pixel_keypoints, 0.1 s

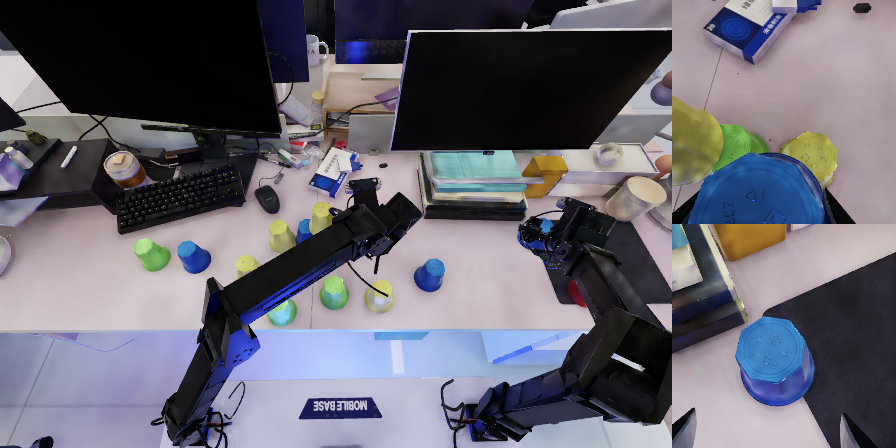R 527 27 799, 33 -16 93, 88 40 -25, 70. L 57 -12 747, -9 -23 97, 99 -13 6, 54. Camera 805, 0 -53 -85

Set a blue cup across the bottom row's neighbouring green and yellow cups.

R727533500691505501732529499 L533511501536489500511493501
